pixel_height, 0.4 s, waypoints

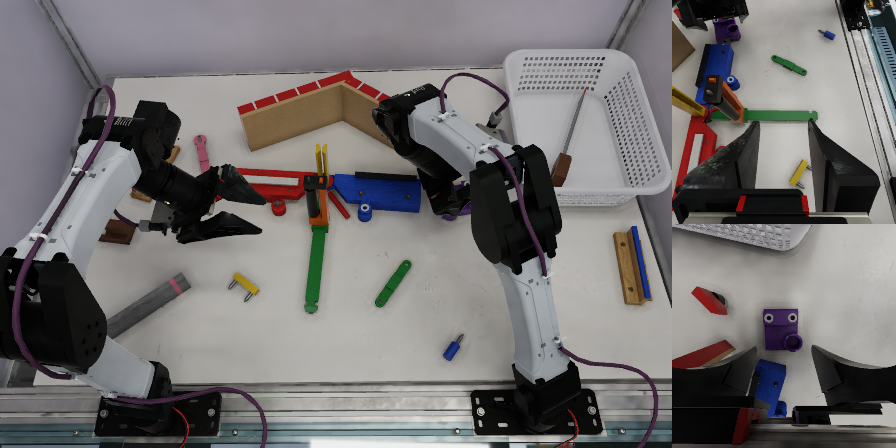R 187 871 568, 63 77 10, 18 -1 -98, 88. L -151 726 432, 64 77 -5, -8 0 -100, 50. Camera 929, -3 87 50, 100 3 0

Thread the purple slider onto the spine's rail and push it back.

R449197030502499501499 L253216203500500500501
